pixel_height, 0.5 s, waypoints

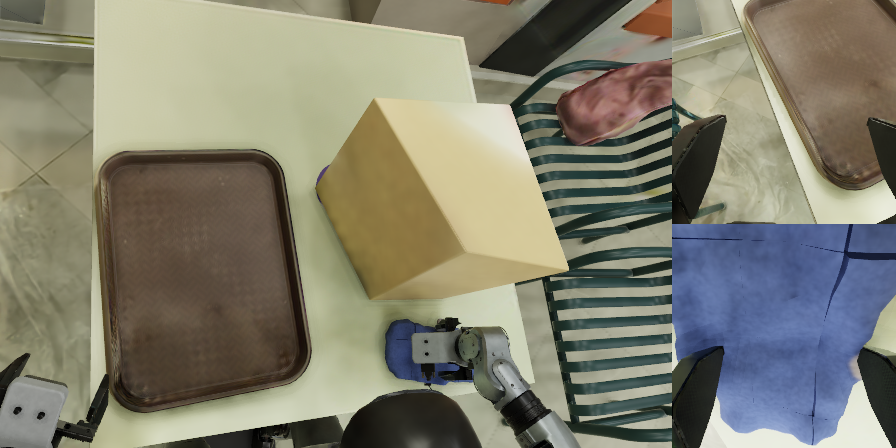R 524 841 60, 12 99 1, 1 -1 100, 72. L -75 674 12, 22 58 78, 96 -1 -26, 82. Camera 870, 34 89 30, 94 -35 0

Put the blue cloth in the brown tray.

R438352022499500501441
